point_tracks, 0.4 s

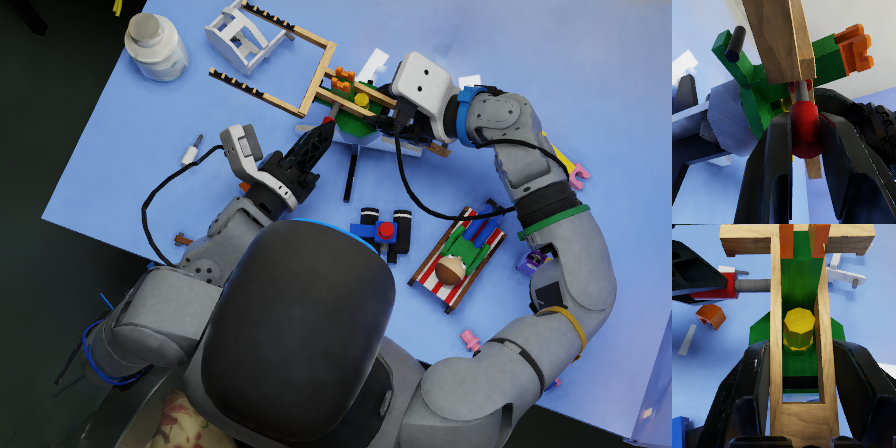R 49 -140 904, -79 -20 58, 37 -90 21, 33. L -13 -110 893, 59 -76 28, 38 -5 -92, 15. Camera 1008, 0 -22 -98
0: (467.5, 118.0, 0.835)
1: (369.1, 125.8, 0.899)
2: (385.2, 87.1, 0.910)
10: (261.8, 206.8, 0.859)
11: (330.3, 127.3, 0.877)
12: (319.4, 132.2, 0.909)

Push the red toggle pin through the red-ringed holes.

0: (467.4, 118.0, 0.835)
1: (374.1, 113.7, 0.902)
2: (380.2, 99.0, 0.907)
10: (266.2, 195.9, 0.862)
11: (331.8, 117.9, 0.887)
12: (325.5, 120.9, 0.905)
